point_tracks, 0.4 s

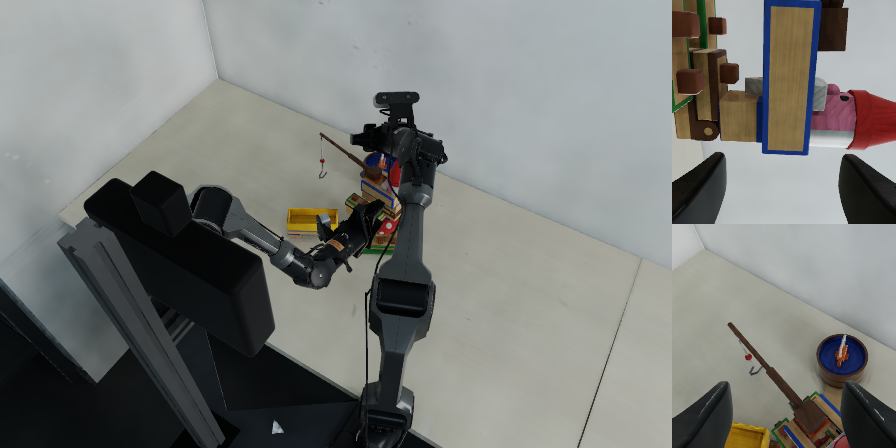R 93 -186 1140, -23 -28 93, 97 -4 23, 57. L 93 -22 1258, 66 -57 49, 2 -63 -77, 58. Camera 1176, -1 -61 -79
0: (400.9, 141.8, 1.028)
1: (363.3, 133.6, 1.132)
2: (399.1, 133.6, 1.149)
10: (342.4, 245.9, 1.199)
11: (378.2, 203.1, 1.227)
12: (375.6, 225.4, 1.288)

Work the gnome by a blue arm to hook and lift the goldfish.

0: (400.8, 141.8, 1.028)
1: (363.0, 133.6, 1.131)
2: (399.1, 133.6, 1.149)
10: (348.7, 241.3, 1.211)
11: (383.5, 198.1, 1.236)
12: (381.3, 219.4, 1.297)
